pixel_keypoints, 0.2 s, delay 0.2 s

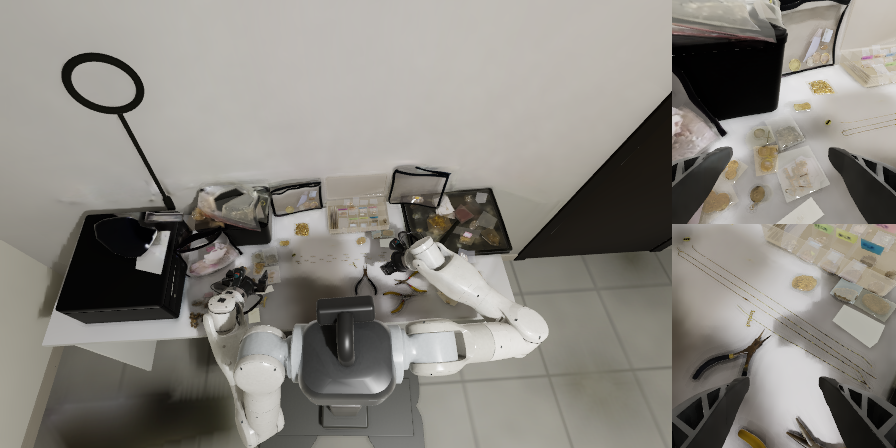R 191 148 1333, -37 18 91, 75 -52 41, 60. L -293 169 1294, 18 -39 90, 98 16 -12, 82. Camera 1326, -2 -51 -86

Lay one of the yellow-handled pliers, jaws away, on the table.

R570561512551588507560567508
